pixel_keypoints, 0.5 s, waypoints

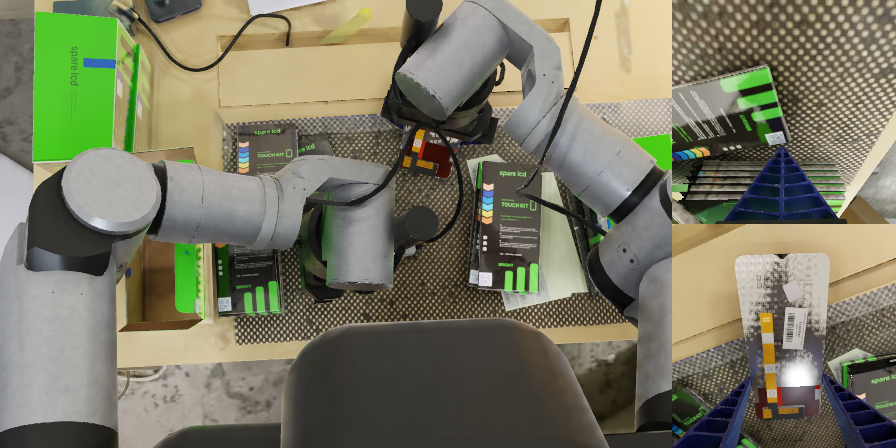R 125 -118 1114, 2 10 99, 97 26 -4, 72. L -39 48 1122, -18 17 97, 11 98 -15, 0. Camera 1135, 0 -15 -99

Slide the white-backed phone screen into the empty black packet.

R606331500568353500625375500 L478541474491563480472530480
